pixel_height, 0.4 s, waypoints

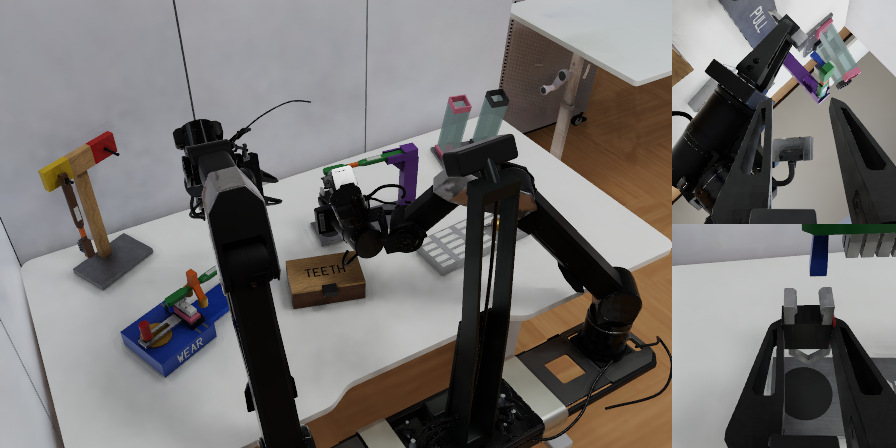R -26 822 1051, -37 20 91, 92 -1 38, 27. L -122 734 964, 51 59 62, -15 -65 75, 35. Camera 922, -1 65 76, 100 1 0

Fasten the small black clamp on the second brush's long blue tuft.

R330194111500500502488 L274191188500500500501
